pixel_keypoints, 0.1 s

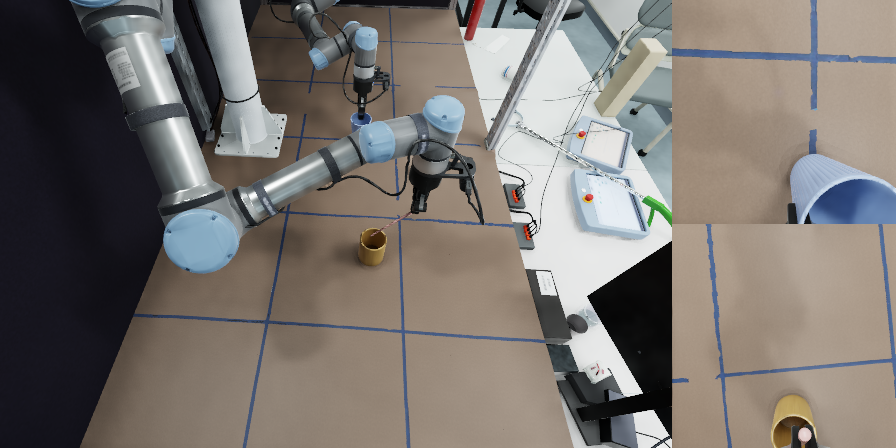R 207 -40 897, 1 56 83, -17 81 -55, 7. L 102 -438 1399, 0 65 76, -7 76 -64, 6. Camera 1004, 0 -56 -83

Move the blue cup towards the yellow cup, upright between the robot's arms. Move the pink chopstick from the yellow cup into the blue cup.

R588431500579473498579481502 L527298502525345496525335507
